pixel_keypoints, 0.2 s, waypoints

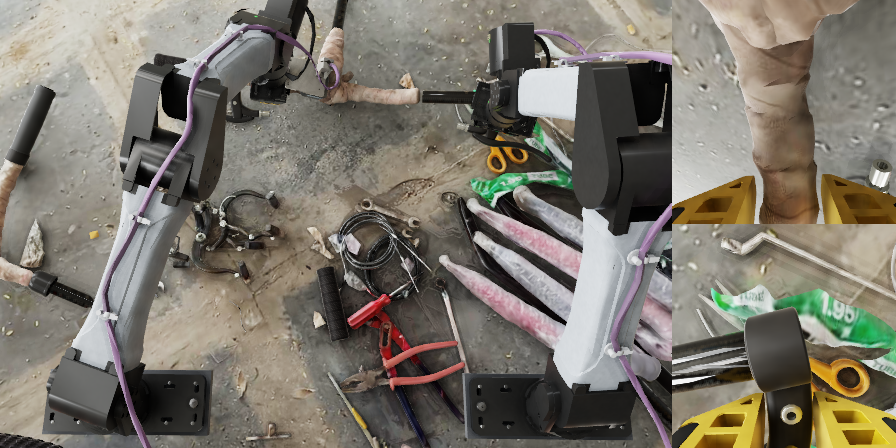R 280 -187 903, 20 -8 98, 94 29 -16, 20. L -116 -259 964, -10 -3 99, -11 99 2, 29. Camera 921, 0 -25 -97

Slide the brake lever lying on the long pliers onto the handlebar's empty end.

R657327512652337506664341508 L437264502437299502438283502
